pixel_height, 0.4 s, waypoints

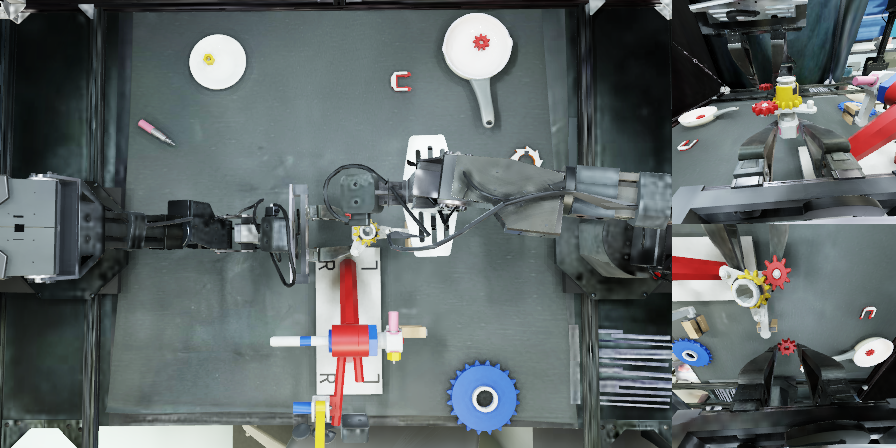R 117 680 68, -1 100 -1, -1 1 100, 27. L 31 728 29, 100 -1 0, 0 0 -100, 28. Camera 832, -1 100 6, 100 1 0

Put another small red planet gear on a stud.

R396230190499474499496 L361233105500500500472
